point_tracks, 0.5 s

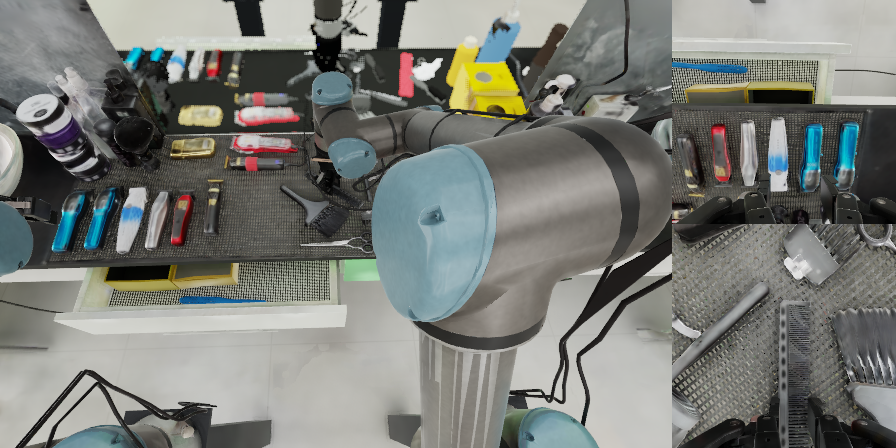R -10 -98 894, -1 48 87, -58 71 -40, 26. L -512 -12 582, -2 16 99, -100 3 -3, 46. Camera 747, 1 -48 -87
0: (332.4, 156.2, 0.789)
1: (337.4, 180.7, 0.903)
2: (327.0, 192.3, 0.885)
10: (-39.5, 201.6, 0.464)
11: (15.4, 217.7, 0.581)
12: (54.9, 216.8, 0.583)

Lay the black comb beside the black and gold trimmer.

0: (296.7, 148.9, 0.727)
1: (304.4, 180.3, 0.835)
2: (297.6, 184.4, 0.829)
10: (-39.3, 201.7, 0.464)
11: (15.4, 217.7, 0.581)
12: (55.1, 216.8, 0.583)
